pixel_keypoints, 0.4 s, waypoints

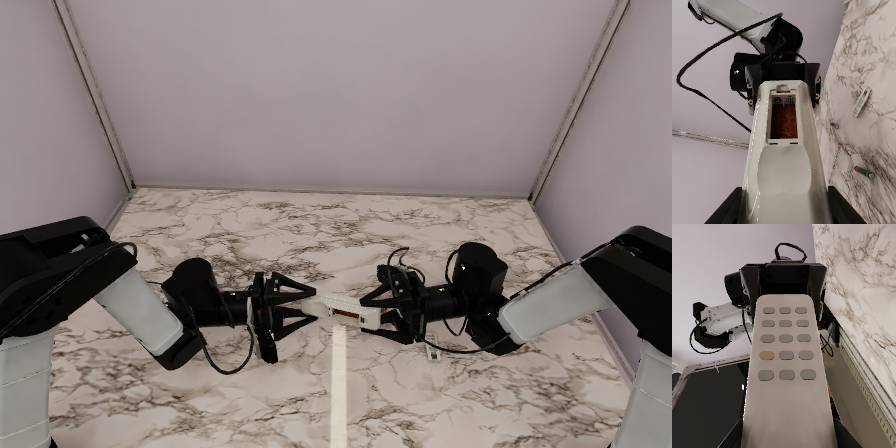R 50 145 616, -98 13 -15, 4 87 48, 51. L -43 134 641, 100 -4 3, 2 87 49, 51. Camera 663, 4 -76 -65

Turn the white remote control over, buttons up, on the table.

R601623504532627504529647508 L401615486474625495475604491
